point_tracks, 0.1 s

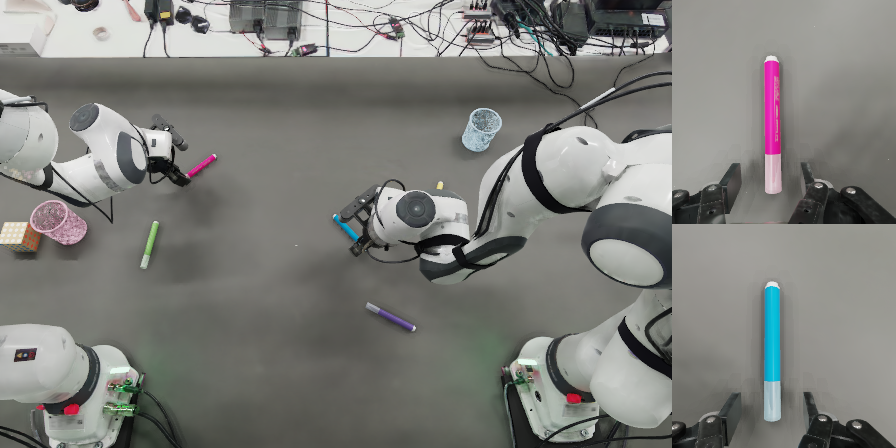R 75 45 1069, -19 21 96, 75 -60 28, 52. L -437 -136 1147, 18 22 96, 71 64 -28, 52. Camera 1028, 1 -41 -91
0: (378.1, 232.8, 0.954)
1: (354.6, 249.8, 1.059)
2: (374.7, 232.9, 1.080)
10: (154.4, 159.8, 1.032)
11: (188.3, 183.4, 1.137)
12: (172.8, 167.7, 1.157)

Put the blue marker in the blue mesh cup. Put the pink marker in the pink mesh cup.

0: (376.5, 233.5, 0.962)
1: (353.2, 250.3, 1.067)
2: (373.2, 233.4, 1.088)
10: (157.5, 161.4, 1.042)
11: (190.9, 184.6, 1.147)
12: (175.4, 168.9, 1.167)
